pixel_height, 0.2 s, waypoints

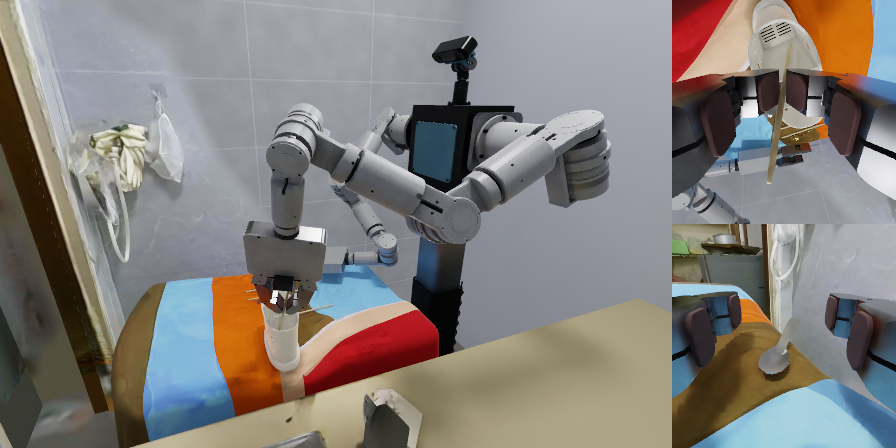R -238 589 1193, -98 10 17, 18 3 98, 101. L -126 475 697, -11 89 44, -99 -14 2, 16. Camera 631, 0 34 94, 100 0 0

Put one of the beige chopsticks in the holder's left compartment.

R276260042500500500499 L285314138499500500499
